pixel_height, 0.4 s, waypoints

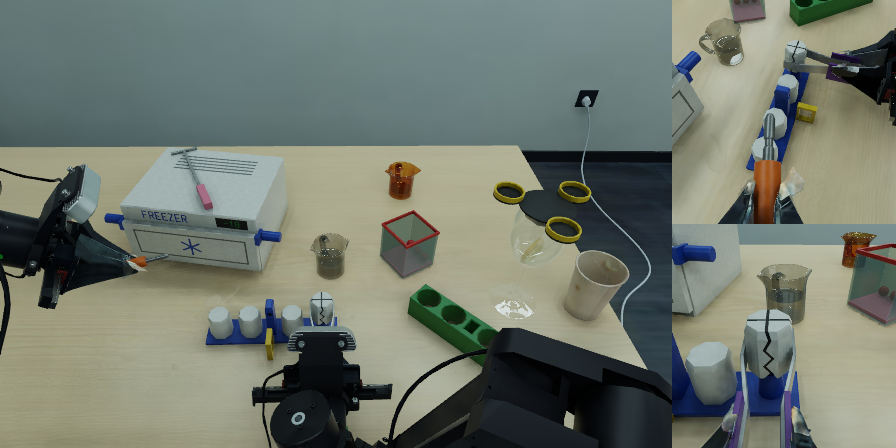R -19 548 378, -3 18 98, 100 0 3, 26. L -256 409 404, 79 55 25, 31 0 -95, 13. Camera 605, 0 65 76, 100 0 0

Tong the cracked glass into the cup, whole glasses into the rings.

R341331105500512497474 L126264196500500500487
